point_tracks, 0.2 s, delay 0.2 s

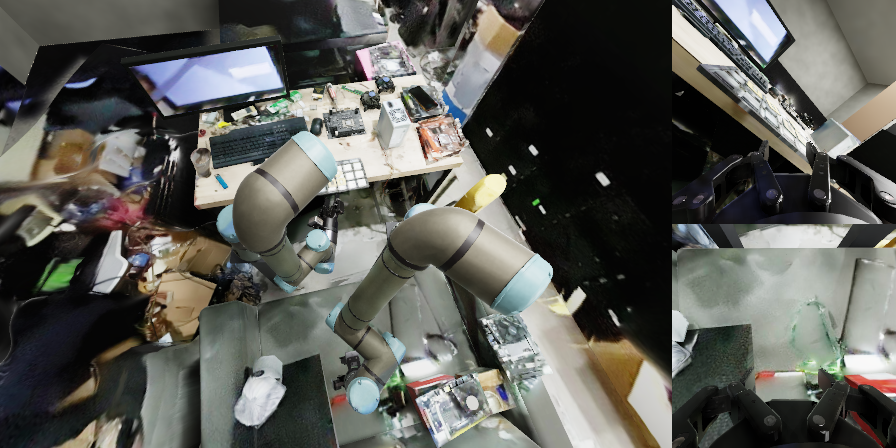R 60 531 895, -2 39 92, 98 -17 9, 88. L -15 -107 1083, 10 -86 50, 70 -29 -65, 56. Camera 971, 2 -39 -92
0: (356.2, 381.8, 0.784)
1: (338.1, 379.3, 0.890)
2: (368.1, 372.4, 0.899)
10: (329.2, 223.0, 1.023)
11: (338.7, 195.3, 1.058)
12: (326.3, 201.8, 1.108)

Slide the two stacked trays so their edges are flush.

0: (356.2, 381.9, 0.784)
1: (338.1, 379.3, 0.889)
2: (368.1, 372.4, 0.899)
10: (339.0, 223.1, 1.037)
11: (346.8, 195.4, 1.084)
12: (322.5, 200.3, 1.090)
